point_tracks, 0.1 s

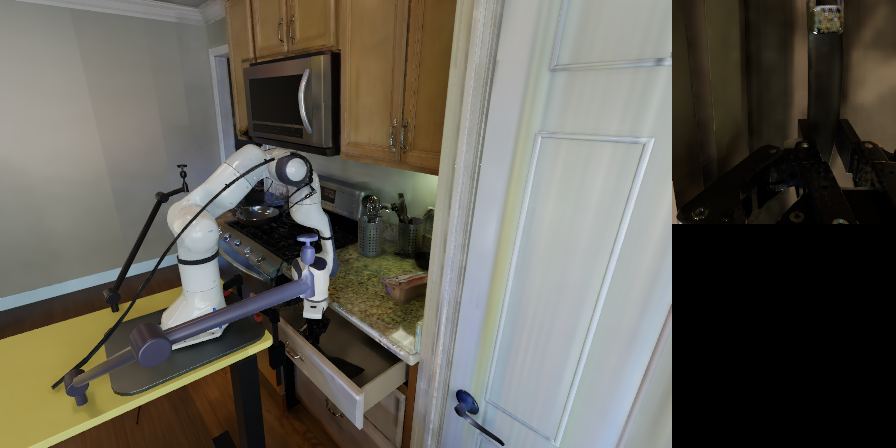R -83 447 1278, -6 92 38, 77 -20 61, 23. Camera 725, 0 -94 -34
0: (315.2, 316.0, 1.233)
1: (309.5, 344.4, 1.265)
2: (318.7, 339.7, 1.291)

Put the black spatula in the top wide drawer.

0: (317.4, 318.8, 1.241)
1: (314.6, 345.7, 1.280)
2: (318.9, 343.5, 1.292)
